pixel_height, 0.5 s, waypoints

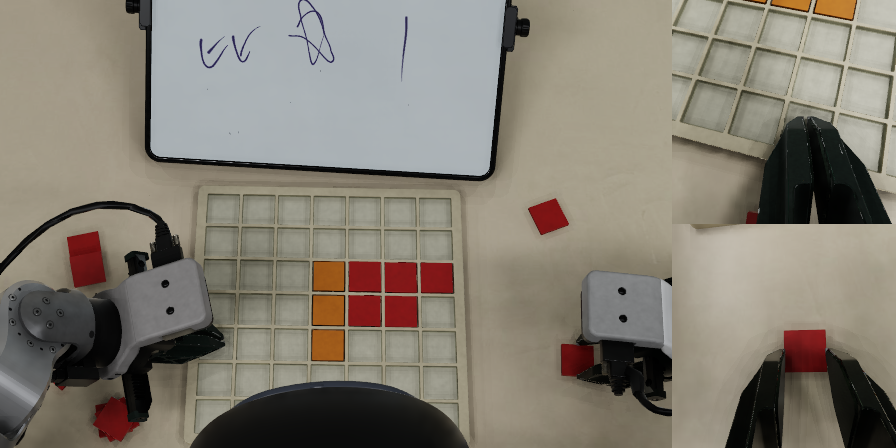R 214 853 249, -57 82 3, 7 1 100, 24. L -83 850 260, 69 70 17, 23 1 -97, 2. Camera 864, 2 92 39, 100 -2 0

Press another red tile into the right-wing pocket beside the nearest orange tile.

R549350032497499494489 L212345011498500500501
